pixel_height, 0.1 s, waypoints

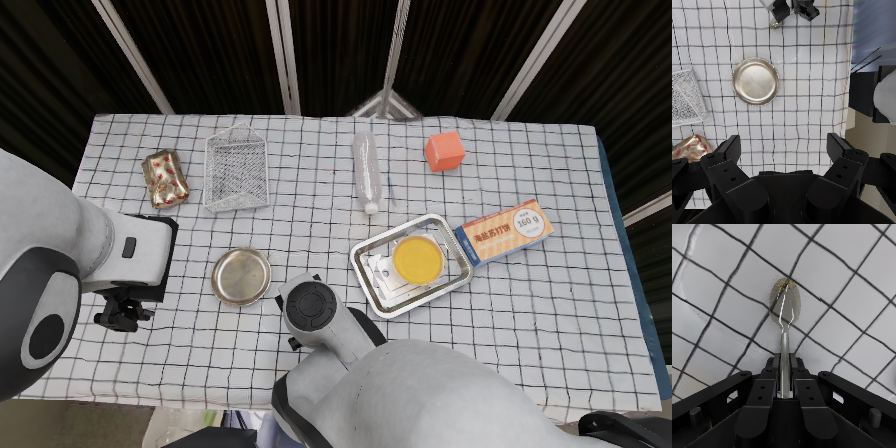R -26 832 75, 1 100 -2, 86 0 50, 8. L -260 539 121, -1 100 3, -5 3 -100, 85. Camera 857, 1 93 37, 100 -1 0

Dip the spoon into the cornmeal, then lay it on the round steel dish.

R322326095502498501492
